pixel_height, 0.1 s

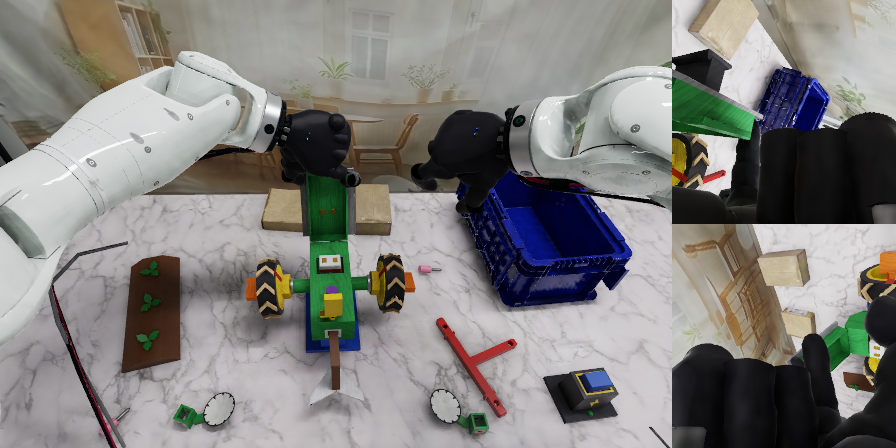R 161 398 431, 1 100 2, 61 1 -79, 38, tips -22 -132 200, -10 -176 195, -30 -137 94, -13 -136 82, 2 -128 80. L -17 440 544, -3 86 50, 100 -1 7, 69, tips -58 121 193, -45 203 189, -29 139 86, -18 136 76, 1 130 70. Camera 715, 0 73 68, 100 0 0

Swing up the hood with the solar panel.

R443180311507509499507t498502501i499498501 L325167271499500500516t492493499i490510499
